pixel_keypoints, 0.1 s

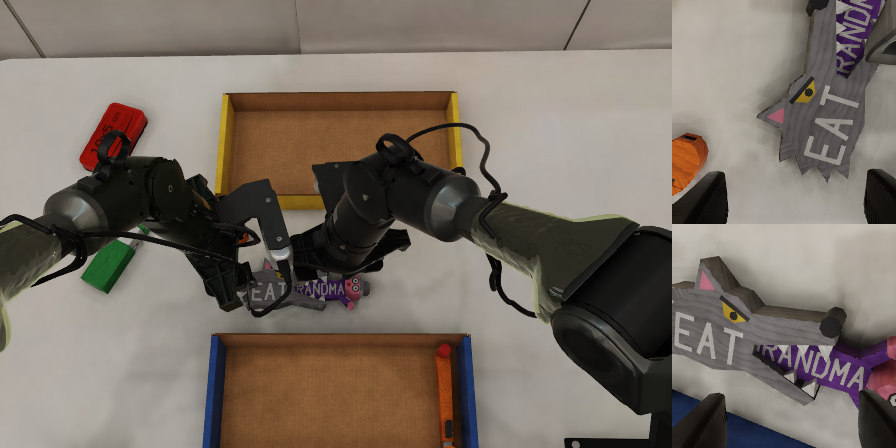R -15 57 829, -28 44 85, 93 -10 36, 54. L -116 43 826, 28 33 90, 31 85 -41, 60. Camera 857, -2 -40 -92

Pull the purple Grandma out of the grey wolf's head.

R532506501473575502526565500 L351504498406601497389509500
